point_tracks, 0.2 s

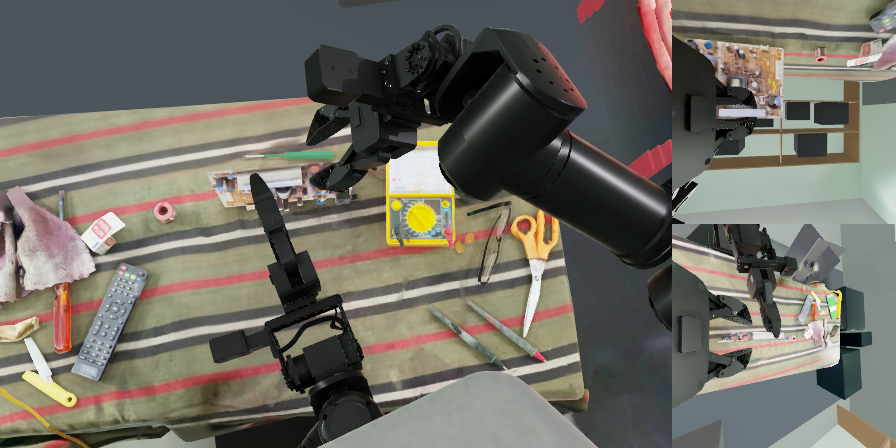R -27 -81 842, -57 26 78, -9 -96 26, 46. L -105 -53 887, -38 -90 23, 1 -26 -97, 14. Camera 994, 0 -26 -97
0: (372.3, 124.3, 0.748)
1: (316.6, 184.8, 0.833)
2: (312.3, 136.3, 0.850)
10: (289.7, 266.1, 0.859)
11: (255.9, 180.1, 0.870)
12: (258.5, 188.2, 0.903)

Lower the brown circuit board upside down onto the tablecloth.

0: (369.7, 126.0, 0.752)
1: (314.6, 186.4, 0.837)
2: (310.3, 137.4, 0.855)
10: (290.0, 265.8, 0.859)
11: (256.7, 181.5, 0.877)
12: (258.2, 186.2, 0.896)
